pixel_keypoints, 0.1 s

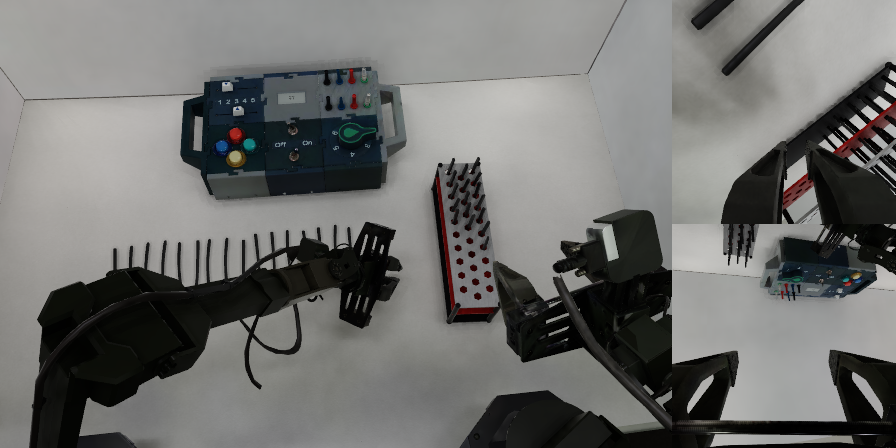R 200 39 582, -29 -44 85, -95 27 -18, 71. L 94 79 927, 54 5 84, 28 -95 -13, 13. Camera 931, -2 -43 -90

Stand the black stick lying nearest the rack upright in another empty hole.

R781665500 L516596494553565498543596503
